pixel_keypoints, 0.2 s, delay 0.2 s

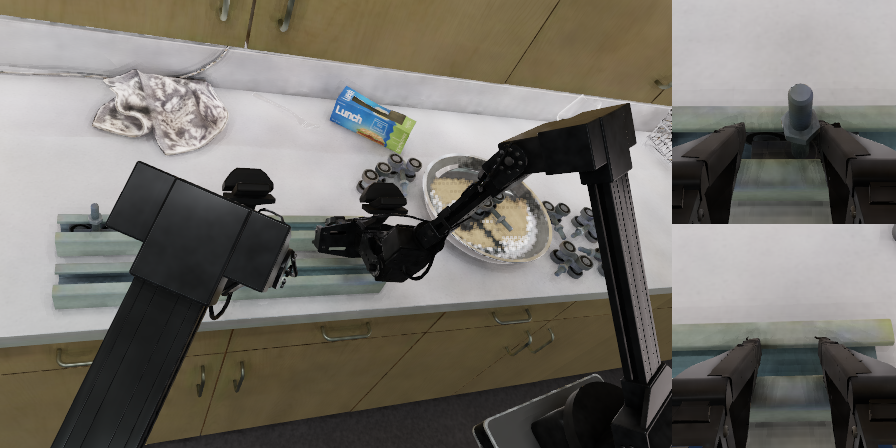R 4 -1 904, -35 -34 87, 93 0 38, 33. L -186 -5 818, -36 -30 89, 93 1 38, 40. Camera 710, 30 -61 -73

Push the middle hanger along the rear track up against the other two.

R528546503488512504517512506 L364529468371493471337493472
